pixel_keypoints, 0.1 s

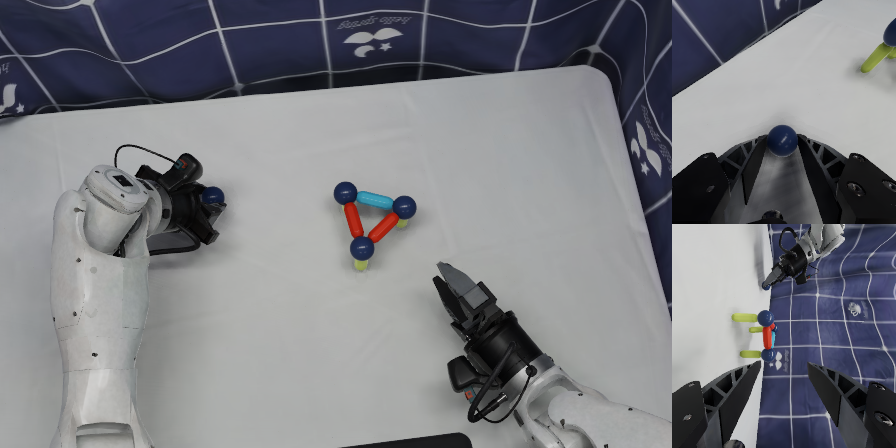R 148 69 1165, -59 -73 35, -5 -41 -91, 56. L -187 -35 1299, 41 -9 91, 71 65 -26, 34. Camera 1229, 0 -35 -94

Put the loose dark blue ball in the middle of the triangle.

R670682500609593502613561498 L330456468391468470369433470
